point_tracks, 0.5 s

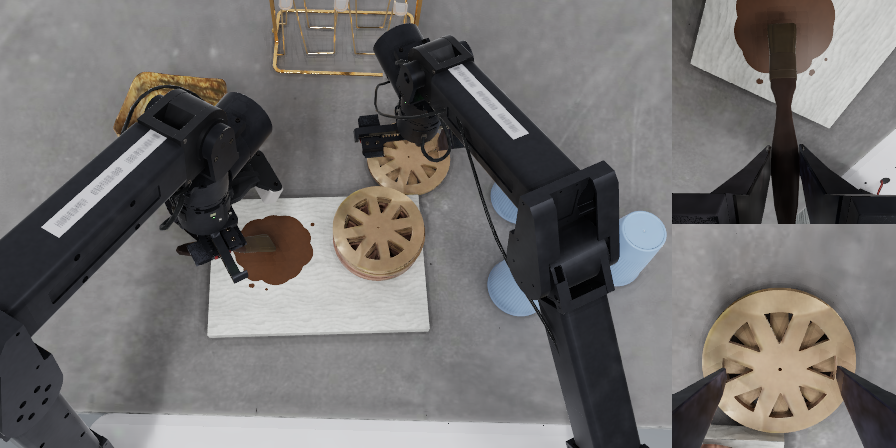R 111 -111 934, 1 26 96, 99 -11 2, 81. L -159 27 773, -13 45 88, 49 80 -34, 20. Camera 856, -1 -38 -93
0: (421.1, 114.5, 0.818)
1: (377.2, 153.1, 0.933)
2: (444.7, 145.8, 0.935)
10: (200.5, 198.2, 0.667)
11: (213.4, 259.4, 0.766)
12: (199.6, 232.8, 0.780)

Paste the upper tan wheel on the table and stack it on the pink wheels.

0: (419.8, 120.0, 0.829)
1: (376.4, 158.0, 0.943)
2: (443.5, 150.3, 0.946)
10: (199.3, 196.5, 0.661)
11: (209.5, 251.6, 0.764)
12: (202.5, 238.3, 0.770)
